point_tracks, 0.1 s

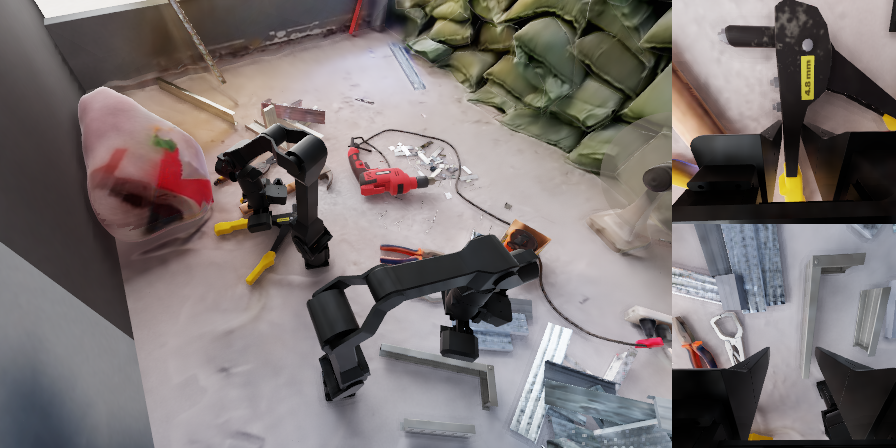R 231 203 708, -1 61 79, -21 77 -60, 52. L -205 -9 1025, 14 64 75, 13 74 -66, 16. Camera 825, 0 -61 -79
0: (466.0, 296.8, 0.613)
1: (448.4, 306.6, 0.729)
2: (448.1, 340.0, 0.686)
10: (254.3, 192.2, 0.935)
11: (267.0, 225.4, 1.014)
12: (267.0, 216.4, 1.037)

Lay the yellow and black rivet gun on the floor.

0: (466.0, 296.8, 0.613)
1: (448.5, 306.6, 0.729)
2: (448.1, 339.9, 0.686)
10: (254.4, 192.6, 0.937)
11: (267.3, 228.7, 1.008)
12: (267.4, 213.9, 1.047)
